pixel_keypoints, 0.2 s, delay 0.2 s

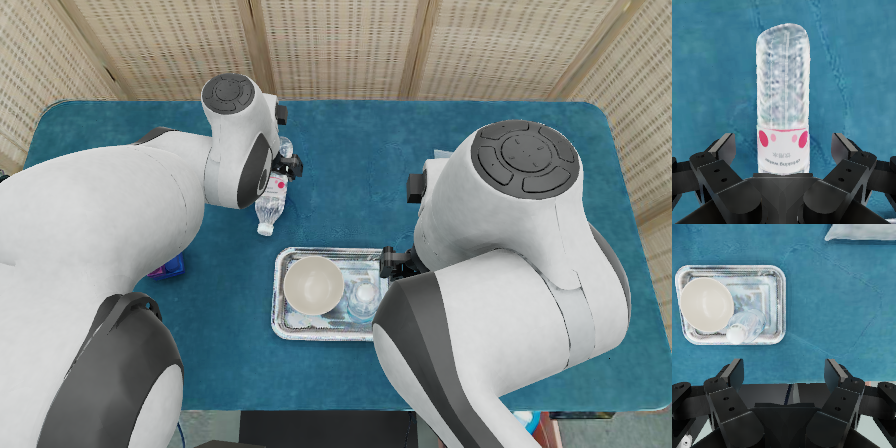R 125 74 585, 0 36 93, 100 3 -1, 72. L -139 -103 875, 1 21 98, 99 10 -3, 85. Camera 867, 0 -36 -93

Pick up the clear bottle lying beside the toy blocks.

R609541503557579502620581502 L427407551460441545415433545
